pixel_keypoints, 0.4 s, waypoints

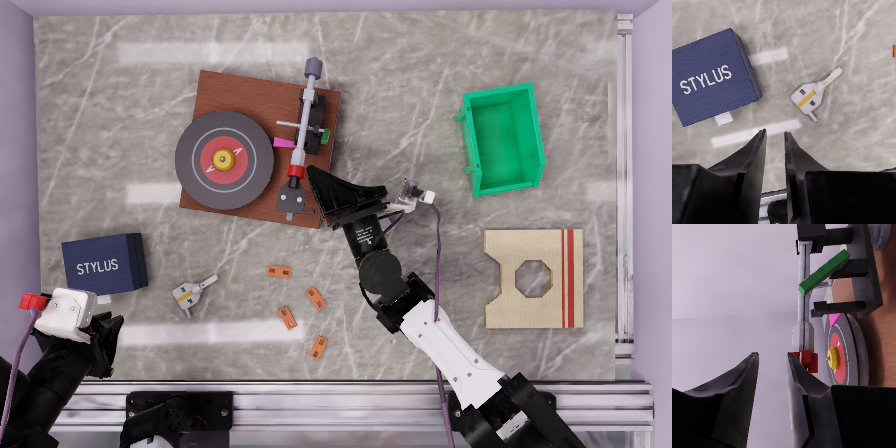R -28 -77 690, -34 -94 6, -5 9 100, 24. L -338 143 667, 14 -63 77, 98 20 -1, 14. Camera 856, -1 0 -100

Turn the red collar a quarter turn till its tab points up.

R509532527482423540483432531 L228751500288645500264637500
